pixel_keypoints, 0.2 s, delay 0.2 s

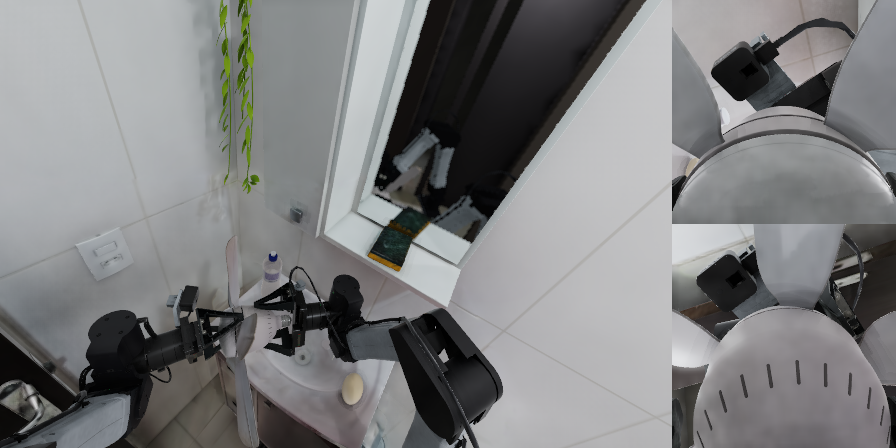R -155 206 544, -95 2 -31, -10 92 37, 98. L -205 205 527, 85 -16 51, 34 -56 -75, 93. Camera 763, 19 -77 -61

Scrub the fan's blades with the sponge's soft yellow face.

R505644510452609564450666555 L323697482395644515393668477
